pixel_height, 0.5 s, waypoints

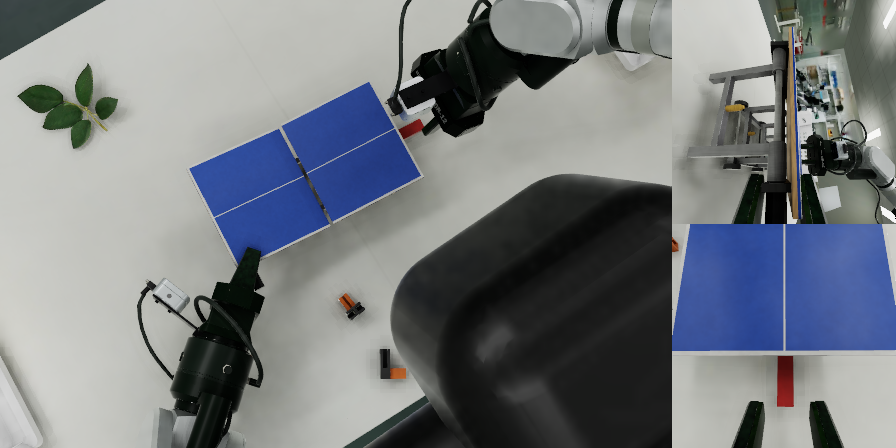R 121 1091 324, -46 85 -25, -47 0 88, 30. L -109 1075 119, 28 14 95, 17 -98 9, 23. Camera 1167, 0 99 16, 100 0 0

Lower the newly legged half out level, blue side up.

R426114075500501501501 L251263084505501492477
